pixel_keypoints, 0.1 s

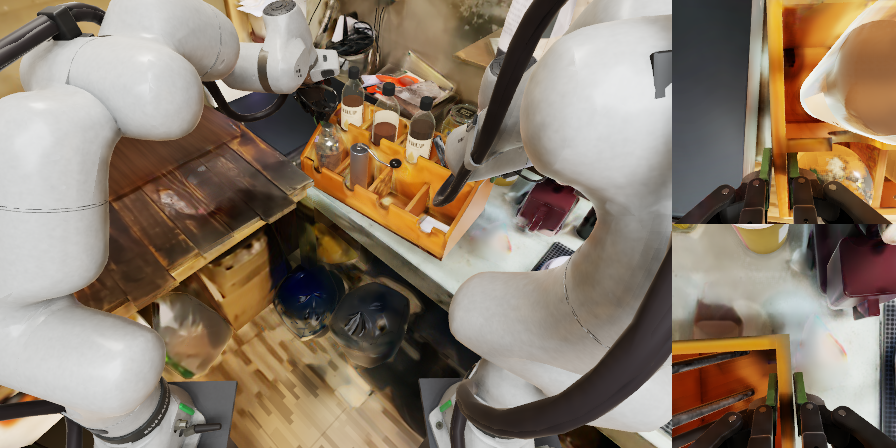R 361 -116 898, 25 38 89, 76 49 -43, 12. L -38 -281 1056, 22 43 87, 76 48 -43, 12. Camera 683, 0 -66 -75

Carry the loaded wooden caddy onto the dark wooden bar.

R659384500650425497657430503 L474298497490349500484344495
